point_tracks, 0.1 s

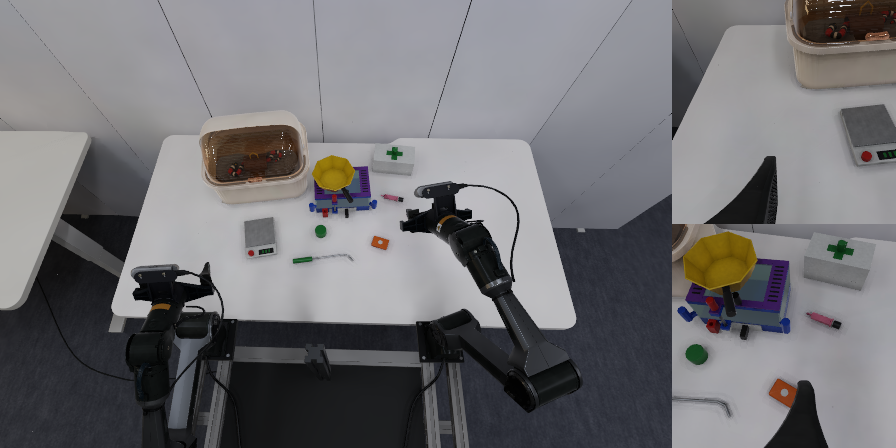R 214 -32 884, -18 -29 94, 98 -18 13, 64. L -356 108 842, -9 -53 84, 100 -6 6, 99. Camera 1079, -2 -45 -89
0: (445.7, 225.6, 0.771)
1: (406.8, 214.1, 0.878)
2: (439.2, 208.1, 0.889)
10: (168.3, 307.2, 0.741)
11: (210.0, 268.2, 0.846)
12: (157.7, 271.8, 0.838)

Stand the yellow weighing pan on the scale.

0: (420.4, 205.0, 0.814)
1: (387.1, 199.5, 0.922)
2: (413.2, 192.5, 0.933)
